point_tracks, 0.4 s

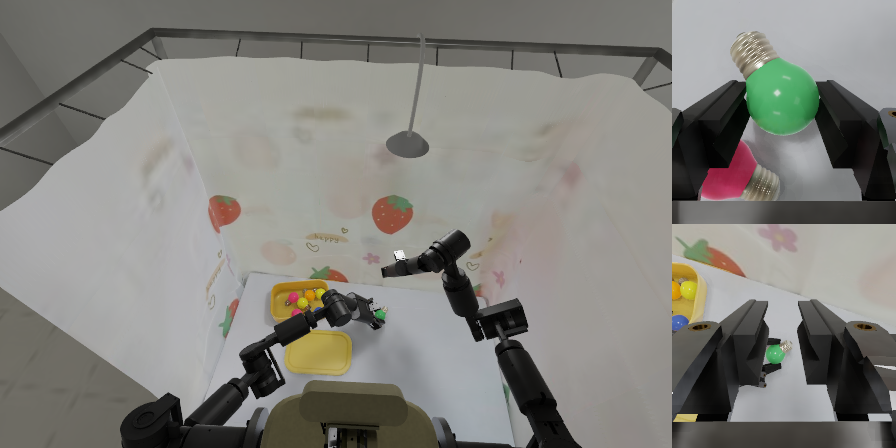R 188 158 1080, -11 21 97, 98 -15 14, 19. L 169 360 1272, 55 38 74, 23 79 -57, 42. Camera 1225, 0 -67 -74
0: (403.6, 268.7, 0.964)
1: (386.9, 272.5, 1.078)
2: (398.1, 270.6, 1.083)
10: (364.2, 310.3, 1.183)
11: (381.6, 323.5, 1.254)
12: (376.8, 308.6, 1.289)

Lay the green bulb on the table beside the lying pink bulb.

0: (403.3, 268.5, 0.962)
1: (386.2, 272.4, 1.076)
2: (397.9, 270.3, 1.082)
10: (363.9, 311.2, 1.192)
11: (381.0, 323.7, 1.265)
12: (376.7, 309.7, 1.298)
